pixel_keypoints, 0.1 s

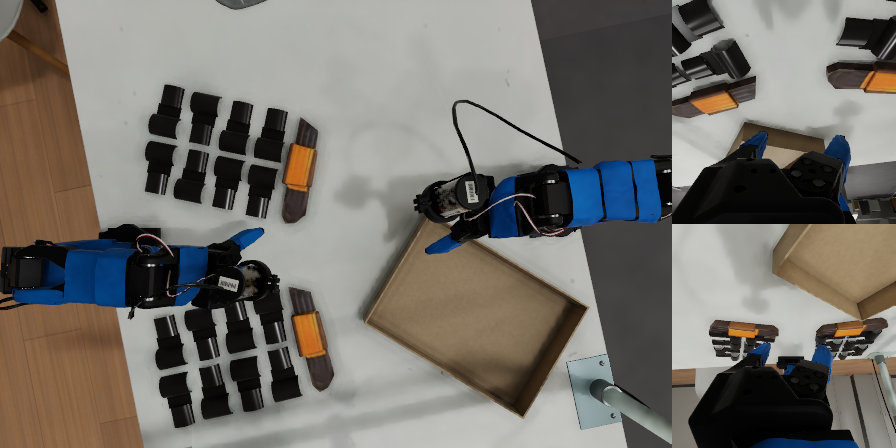R 119 -6 579, -62 7 78, 7 100 -4, 49. L -102 57 590, 57 4 82, 9 -100 -1, 57. Camera 710, -1 -2 -100

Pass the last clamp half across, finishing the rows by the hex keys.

R680480500590455499595531500 L337546493418487489421581490
